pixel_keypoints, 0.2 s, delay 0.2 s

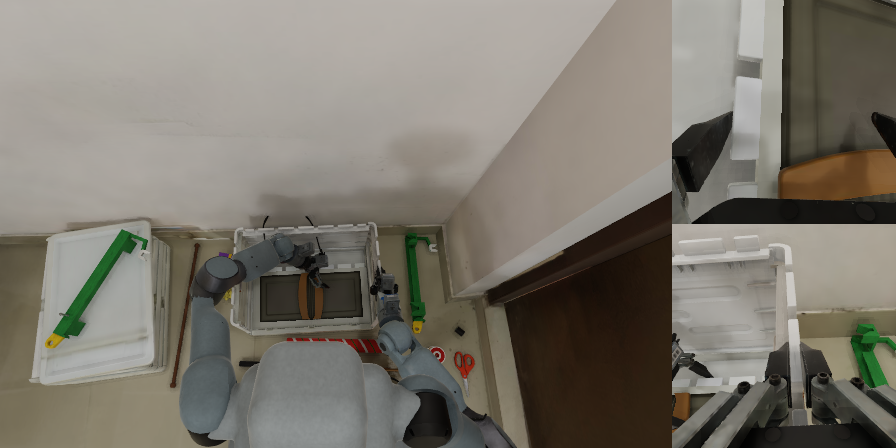R 152 154 1326, -5 -59 81, 100 -4 4, 9. L -31 214 1542, 57 45 69, 6 82 -57, 101. Camera 1568, 2 -37 -93

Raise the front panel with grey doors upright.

R548603500540566500545565500 L475558446494600438493561449
